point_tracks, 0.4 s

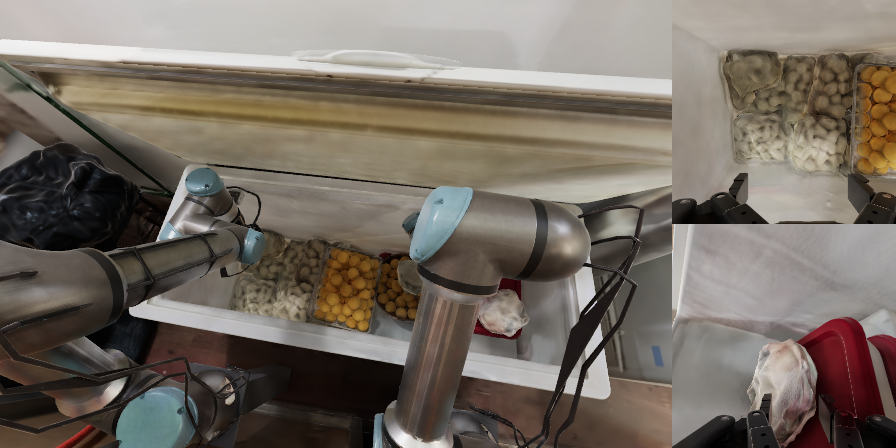R 437 219 949, 66 73 14, -45 25 86, 44. L -290 57 955, 5 50 86, 98 13 -13, 87. Camera 1456, -7 -37 -92
0: (451.6, 266.2, 0.933)
1: (483.8, 292.9, 0.922)
2: (466.5, 293.9, 0.977)
10: (231.2, 222.9, 0.851)
11: (260.5, 244.4, 0.948)
12: (228.5, 239.7, 0.962)

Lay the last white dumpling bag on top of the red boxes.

0: (446.1, 262.3, 0.908)
1: (477.7, 289.4, 0.906)
2: (459.5, 290.3, 0.959)
10: (231.2, 222.8, 0.851)
11: (260.5, 244.4, 0.948)
12: (228.5, 239.7, 0.962)
